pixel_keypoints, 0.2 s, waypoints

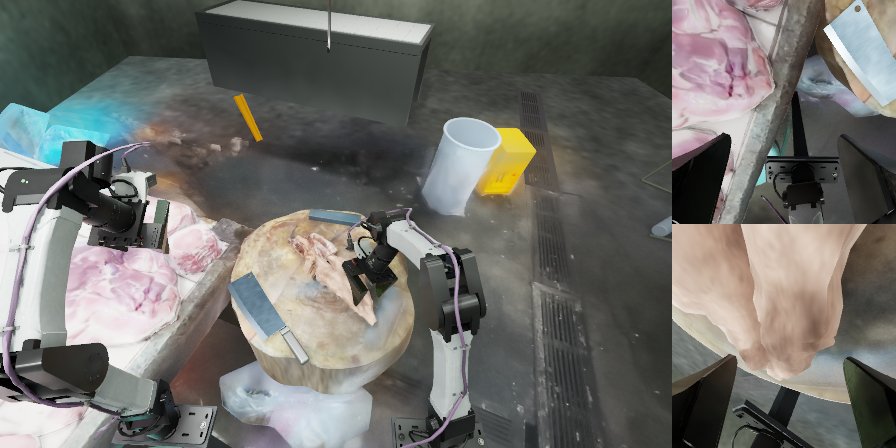R 89 205 869, -38 71 59, 77 -10 63, 87. L -412 48 656, -1 26 97, 100 6 -1, 87. Camera 825, 2 -68 -73

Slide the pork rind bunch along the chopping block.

R550572505516618496540607495
